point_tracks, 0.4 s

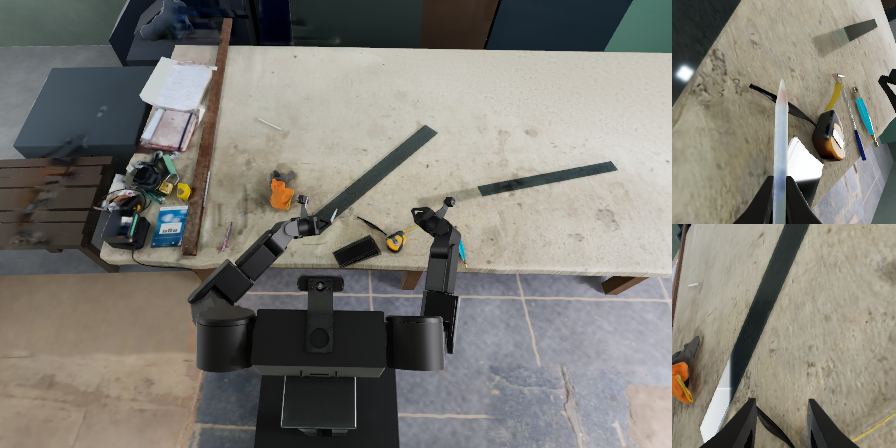R 281 -40 1352, -42 -42 80, 66 46 59, 27. L -28 -3 1344, 80 -13 59, 59 -6 -81, 6. Camera 1278, 0 -50 -87
0: (438.4, 227.5, 1.256)
1: (412.9, 209.4, 1.338)
2: (420.1, 215.8, 1.366)
10: (298.4, 227.8, 1.273)
11: (330.0, 222.9, 1.334)
12: (325.7, 223.4, 1.355)

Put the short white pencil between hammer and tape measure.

0: (428.9, 232.2, 1.275)
1: (402.9, 211.9, 1.344)
2: (408.2, 219.1, 1.378)
10: (312.9, 231.1, 1.287)
11: (344.8, 224.3, 1.337)
12: (342.0, 225.5, 1.355)
